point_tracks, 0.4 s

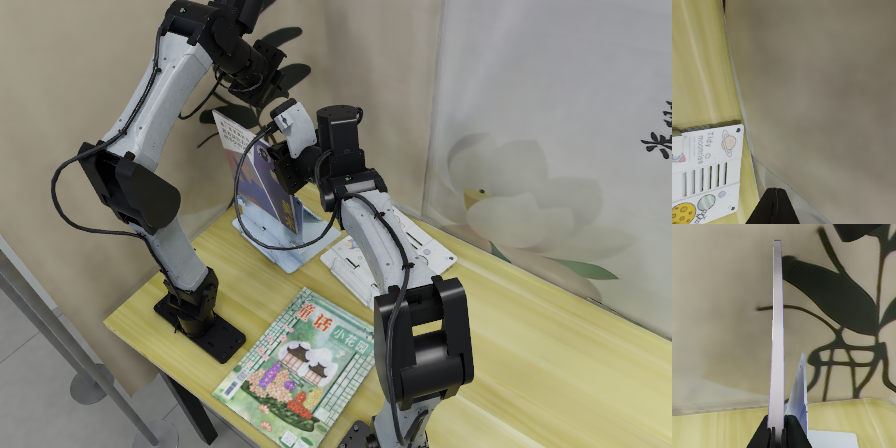R -107 -125 872, -69 -30 66, 67 -60 43, 5. L -99 -239 920, 42 16 89, 52 -85 -9, 0. Camera 896, 0 -65 -76
0: (320.7, 167.3, 0.792)
1: (268.9, 155.4, 0.866)
2: (279.2, 147.6, 0.877)
10: (243.7, 63.3, 0.813)
11: (284.7, 88.0, 0.919)
12: (279.1, 97.6, 0.921)

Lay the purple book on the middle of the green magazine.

0: (357.8, 182.1, 0.763)
1: (299.8, 172.2, 0.837)
2: (308.4, 167.7, 0.849)
10: (243.6, 63.3, 0.813)
11: (284.7, 88.0, 0.919)
12: (279.1, 97.6, 0.921)
